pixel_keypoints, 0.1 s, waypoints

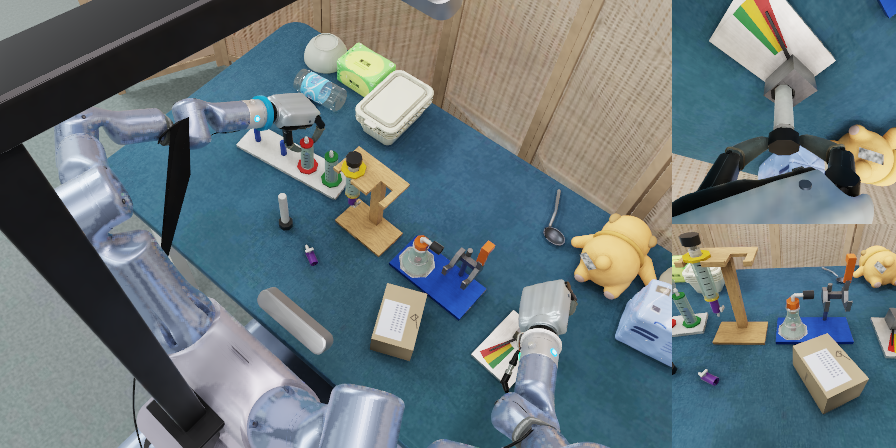R 387 181 1147, 47 46 76, 3 -86 50, 29, tips 3 73 131, 5 126 138, -7 87 84, -25 86 81, -44 91 80. L -67 -176 1391, 16 67 73, 78 -54 32, 29, tips -1 68 136, 1 121 144, 11 83 87, 29 84 82, 48 90 80. Camera 1196, 0 -51 -86

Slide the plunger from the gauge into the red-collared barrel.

R695611500711655507709639494i500500500r500500500l500500500 L459317500474379497466387504t500500500i500500500r500500500l500500500
